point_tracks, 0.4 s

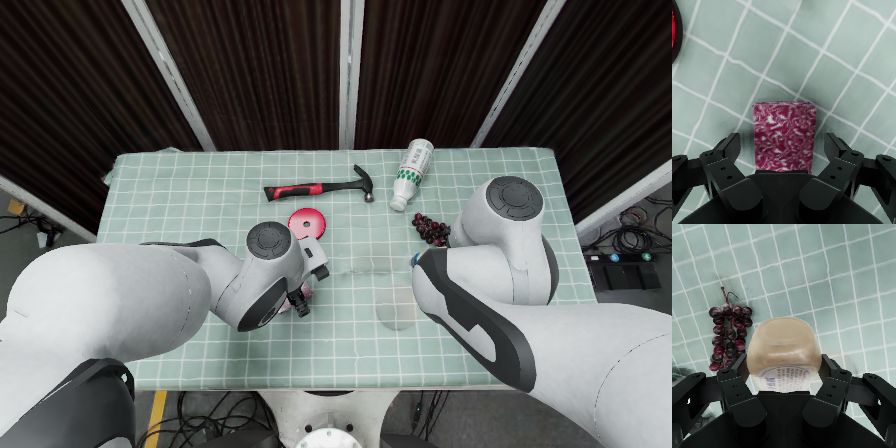R 241 79 787, 5 34 94, -22 92 -32, 69. L -102 157 891, 0 40 91, 49 79 -35, 85. Camera 895, 0 -41 -91
0: (469.0, 245.3, 0.674)
1: (455.7, 242.1, 0.801)
2: (450.3, 283.2, 0.773)
10: (285.8, 276.9, 0.782)
11: (302.7, 310.9, 0.873)
12: (282.2, 272.3, 0.910)

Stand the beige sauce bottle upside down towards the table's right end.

0: (488.6, 239.7, 0.667)
1: (487.9, 243.5, 0.782)
2: (486.6, 274.5, 0.761)
10: (283.3, 277.2, 0.773)
11: (300.0, 312.1, 0.863)
12: (279.9, 272.9, 0.901)
